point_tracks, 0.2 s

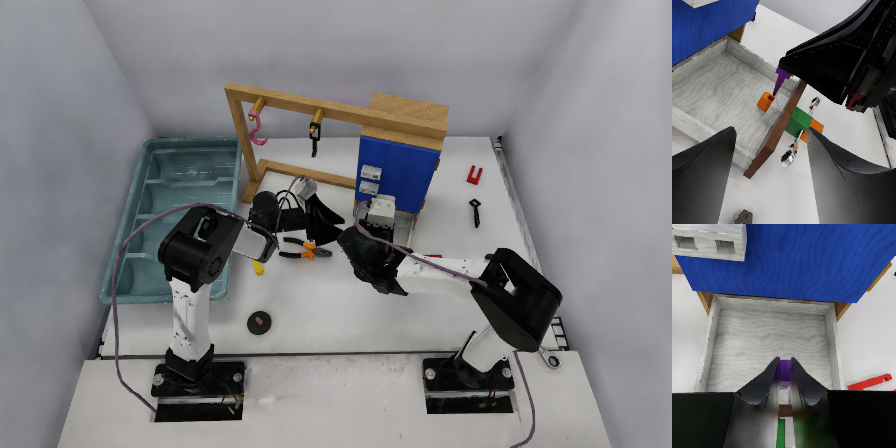R 117 7 956, 27 -63 73, 96 15 -22, 8. L 13 6 966, 99 -12 7, 13 56 -82, 59. Camera 942, 1 -53 -85
0: (373.6, 260.6, 0.868)
1: (377.3, 226.1, 0.959)
2: (388.6, 227.8, 0.953)
10: (293.8, 231.9, 0.957)
11: (343.5, 235.4, 0.934)
12: (339.1, 217.7, 0.999)

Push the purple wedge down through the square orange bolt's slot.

0: (372.5, 259.7, 0.866)
1: (377.6, 225.1, 0.955)
2: (385.5, 226.3, 0.951)
10: (293.8, 231.9, 0.957)
11: (343.5, 235.5, 0.933)
12: (339.1, 217.6, 0.999)
